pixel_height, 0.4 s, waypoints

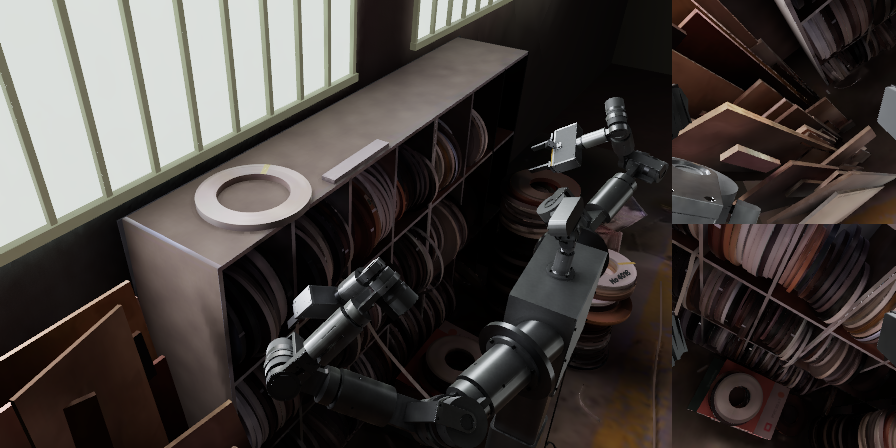R 712 1005 1881, -67 59 45, 25 -39 89, 96. L -63 1026 1065, -47 82 31, 86 36 35, 96. Base. Camera 1587, 0 56 83, 100 0 0

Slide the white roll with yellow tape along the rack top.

B518490500
